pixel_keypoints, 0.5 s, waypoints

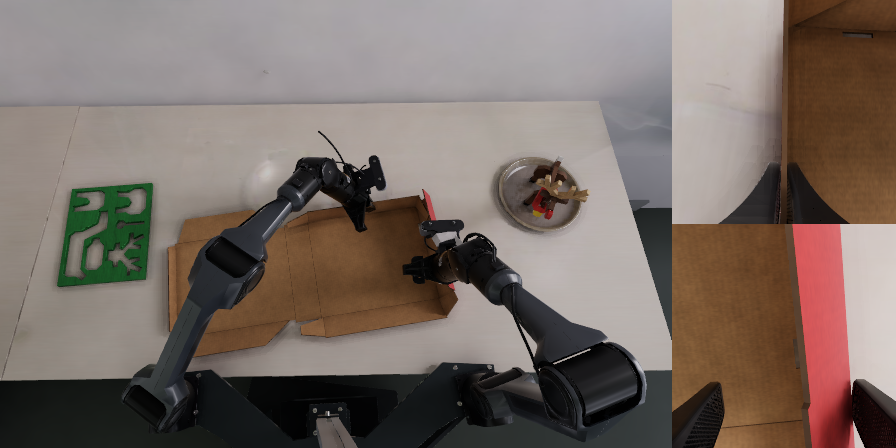R 214 101 915, -4 20 98, 100 -4 5, 72. L 80 -42 1006, 53 27 80, 16 90 -41, 3. Camera 956, 0 -37 -93

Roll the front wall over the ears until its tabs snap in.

R627566490587572493633570491 L508450493533481496532472493
